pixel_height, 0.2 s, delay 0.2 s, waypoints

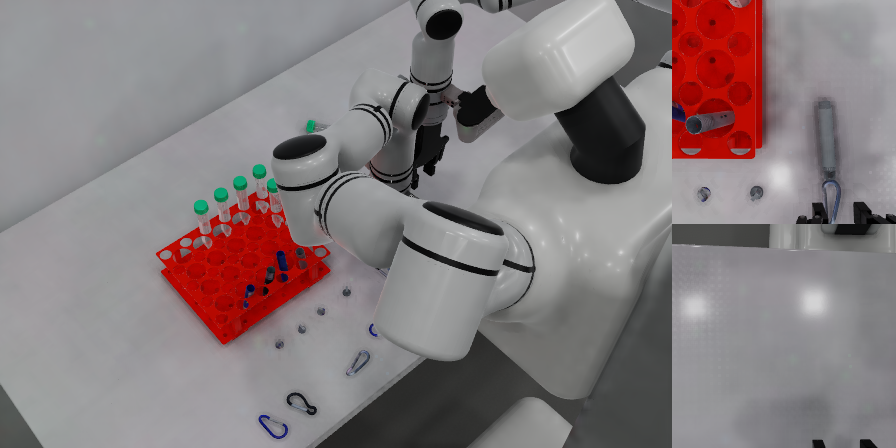R 133 1037 886, 0 100 -1, -72 0 -69, 32. L 75 1076 758, 1 100 0, 75 -1 66, 27. Camera 1118, 0 80 60, 100 0 0

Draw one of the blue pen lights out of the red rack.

R420174081500500500501 L332252092500500501501
